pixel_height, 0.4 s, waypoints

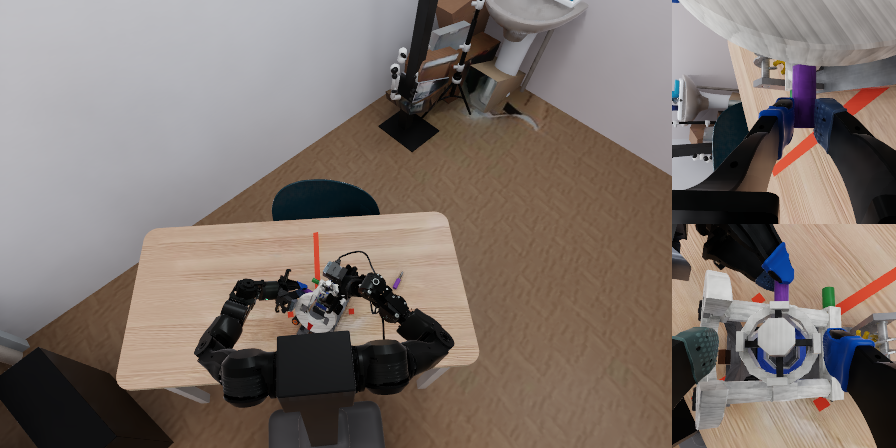R -38 1129 433, -65 73 22, 47 16 87, 71. L -118 1208 467, 85 46 26, -29 82 -49, 15. Camera 1334, -1 86 51, 100 1 0

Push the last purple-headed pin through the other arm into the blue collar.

R342288232502504500500 L304290126500500499485
